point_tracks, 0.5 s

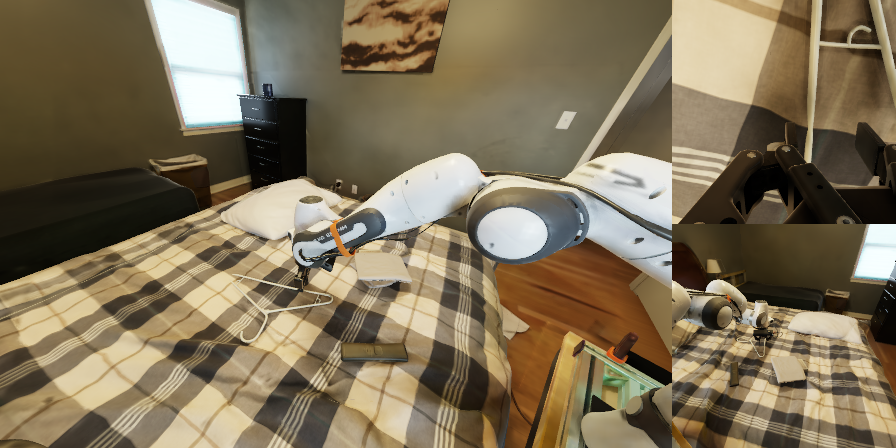R -119 218 786, -14 84 52, -20 50 -85, 49. Camera 641, 6 -85 -52
0: (305.2, 259.2, 0.723)
1: (306.2, 277.4, 0.815)
2: (300.0, 291.3, 0.757)

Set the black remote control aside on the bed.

0: (326.7, 266.2, 0.651)
1: (326.3, 282.1, 0.757)
2: (320.7, 305.9, 0.671)
